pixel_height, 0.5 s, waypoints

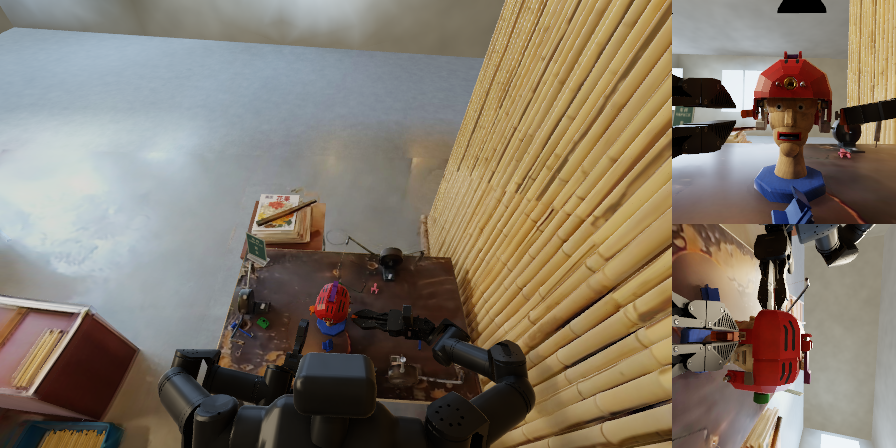R 101 1135 525, -95 23 23, 23 0 97, 12. L -92 1139 504, 18 0 98, 3 100 0, 16. Camera 1261, 2 75 66, 100 -2 0

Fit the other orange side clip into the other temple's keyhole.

R355318128500500500488 L305323122500500500501
